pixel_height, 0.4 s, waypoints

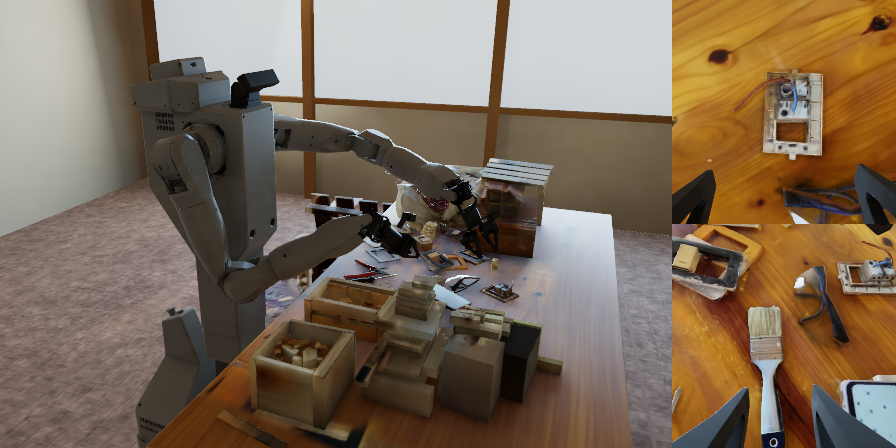R 243 736 1739, 68 64 36, 54 -10 -84, 39. L 493 743 1776, 40 81 -44, -77 4 -63, 83. Base. Head 0 58. Camera 871, 0 34 94, 100 0 0

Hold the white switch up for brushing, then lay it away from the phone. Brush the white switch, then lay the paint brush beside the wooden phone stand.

R412254135500500500502 L487251129500500500501 B500500500
